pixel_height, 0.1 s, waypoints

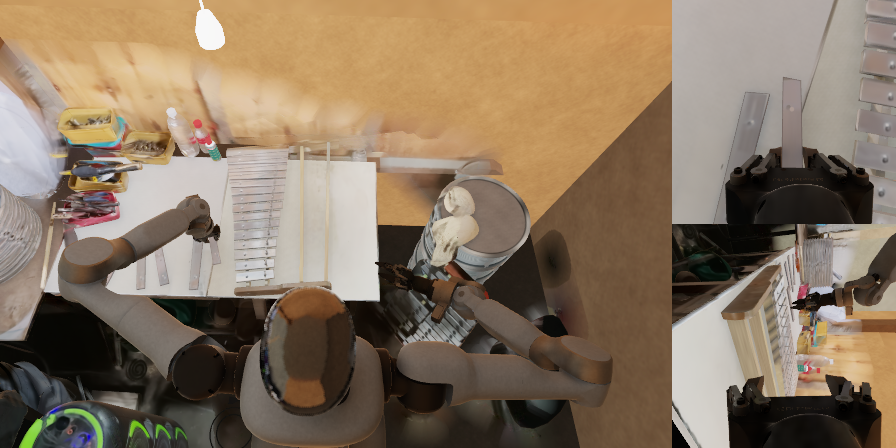R 162 1205 481, -86 25 45, -23 -97 10, 74. L -422 1326 636, -7 98 19, 95 1 30, 25. Camera 1385, 2 88 47, 100 -2 0

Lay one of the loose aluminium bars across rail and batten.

R378269182500500500501 L216232116503513499475
